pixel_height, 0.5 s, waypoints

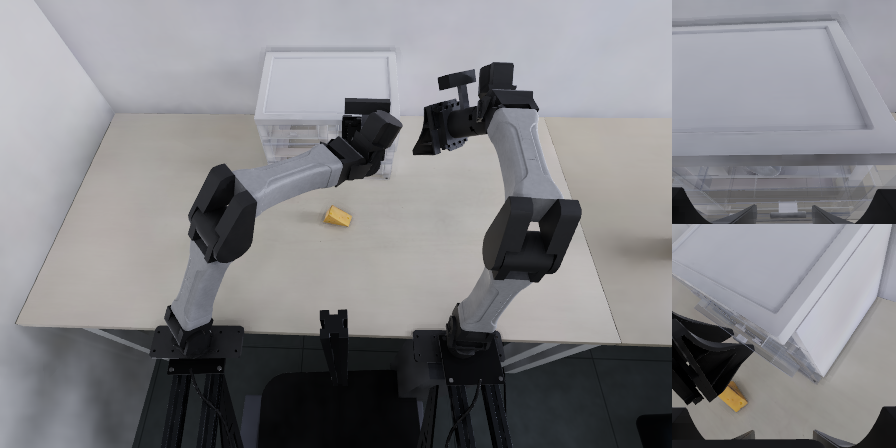R 188 663 561, -63 64 44, 75 34 57, 51. L 47 697 605, 2 44 90, 100 3 -3, 48. Camera 876, -2 87 48, 100 2 0

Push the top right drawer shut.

R424149213501499500500 L364138180501501499499
